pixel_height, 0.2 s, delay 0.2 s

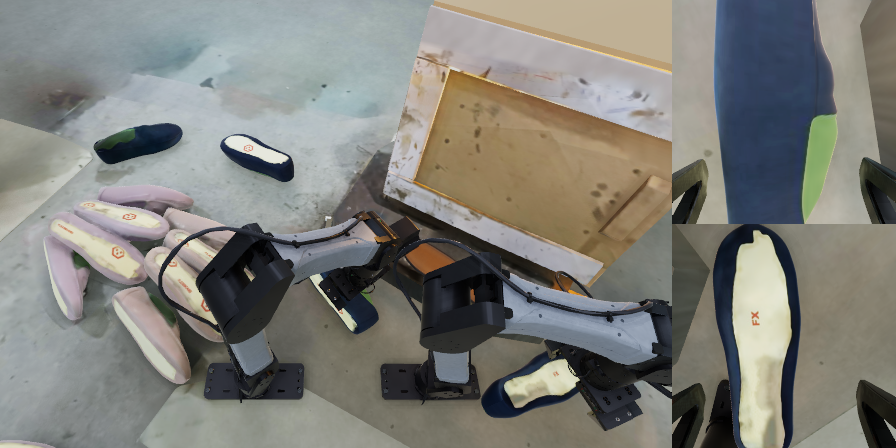R 422 697 150, 10 99 3, 35 0 -94, 97. L 41 775 368, -17 97 17, 76 2 66, 97. Camera 849, 1 83 56, 100 -2 0

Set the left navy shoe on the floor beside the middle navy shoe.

R575382153500500500501 L343285039502501500501
